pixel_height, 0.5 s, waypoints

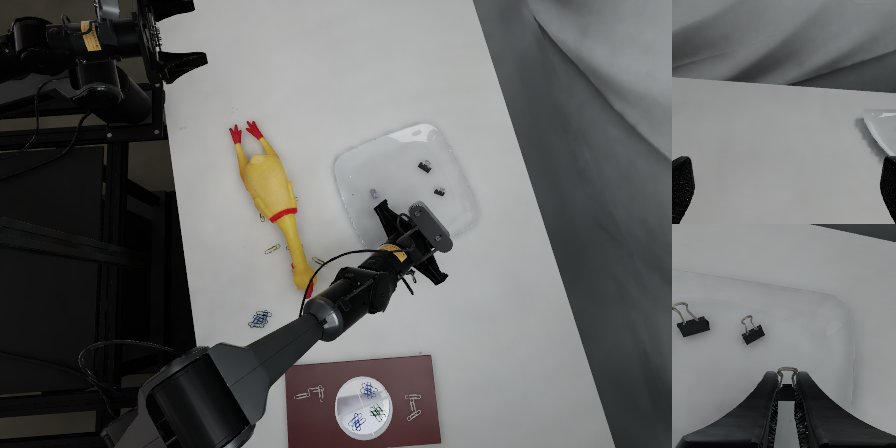R 165 684 134, 58 61 53, 62 9 -78, 9. L -233 561 429, 95 18 26, 27 -5 -96, 100. Camera 757, 0 98 19, 100 0 0

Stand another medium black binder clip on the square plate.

R426211038500479487491 L192031196500500500501
